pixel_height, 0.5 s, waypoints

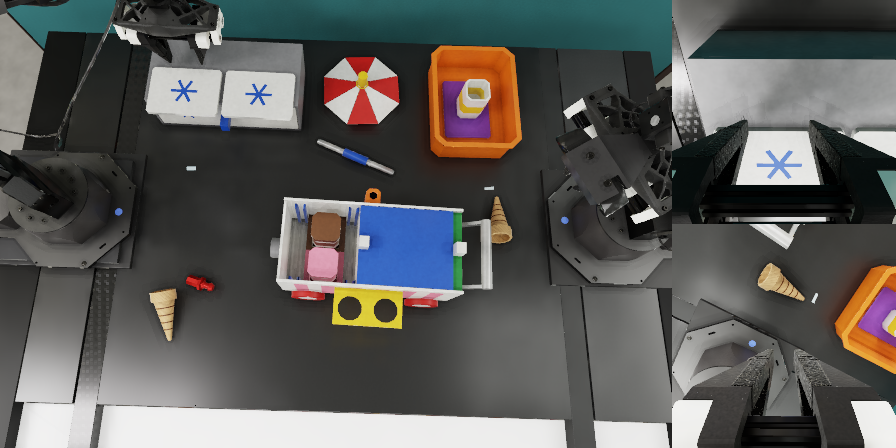R 315 559 211, -17 98 0, -47 -9 88, 17. L -242 675 466, -1 100 -1, 100 1 -6, 47. Camera 791, 1 97 26, 100 -1 0

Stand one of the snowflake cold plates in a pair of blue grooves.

R577177232500500500501 L175038161524522521479
